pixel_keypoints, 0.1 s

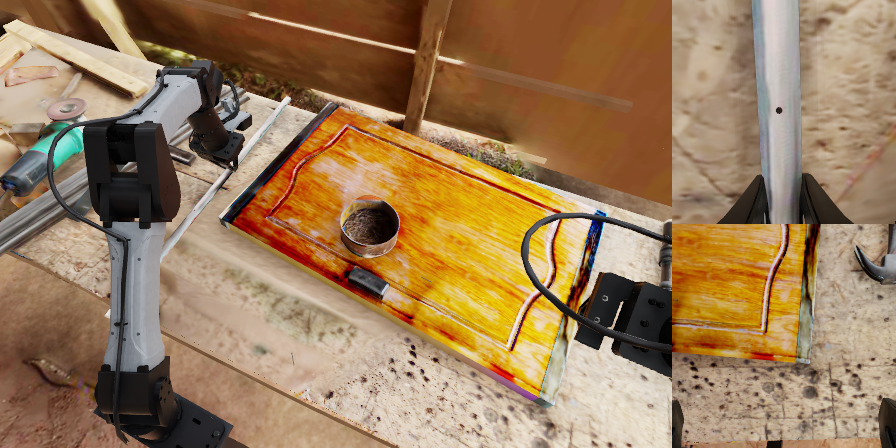R 302 110 395, 18 16 97, 90 38 -23, 98. L -242 -135 896, 9 44 89, 93 29 -24, 18. Camera 691, 0 -57 -82

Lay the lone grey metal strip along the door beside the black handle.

L386348449408399464400397457
